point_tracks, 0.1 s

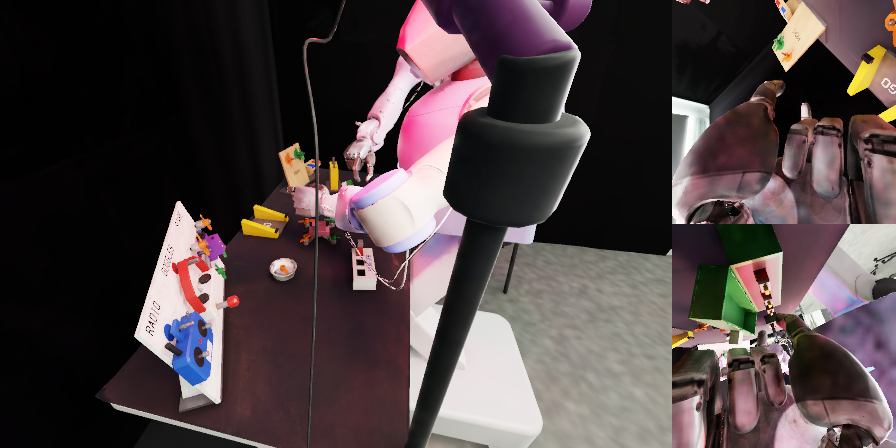R 99 -166 1091, 5 100 1, 87 -5 49, 26, tips -51 -71 199, -47 -104 198, -28 -75 101, -8 -76 93, 11 -84 84. L -105 -112 958, -17 -26 95, -96 27 -10, 41, tips -51 70 197, -49 121 196, -28 79 96, -7 80 91, 13 87 82. Camera 597, 0 -83 -55
0: (361.1, 147.3, 1.089)
1: (357.4, 179.3, 1.079)
2: (367.5, 179.7, 1.102)
3: (-0.051, -0.071, 0.199)
4: (-0.047, -0.104, 0.198)
5: (-0.028, -0.075, 0.101)
6: (-0.008, -0.076, 0.093)
7: (0.011, -0.084, 0.084)
10: (306.8, 196.0, 0.844)
11: (294.9, 192.0, 0.955)
12: (312.9, 187.2, 0.961)
13: (-0.051, 0.070, 0.197)
14: (-0.049, 0.121, 0.196)
15: (-0.028, 0.079, 0.096)
16: (-0.007, 0.080, 0.091)
17: (0.013, 0.087, 0.082)

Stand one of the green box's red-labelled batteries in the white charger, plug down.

0: (361.5, 148.2, 1.098)
1: (357.3, 179.9, 1.085)
2: (368.4, 180.3, 1.106)
5: (-0.028, -0.074, 0.101)
10: (309.0, 197.1, 0.848)
11: (294.8, 191.4, 0.954)
12: (311.7, 184.3, 0.960)
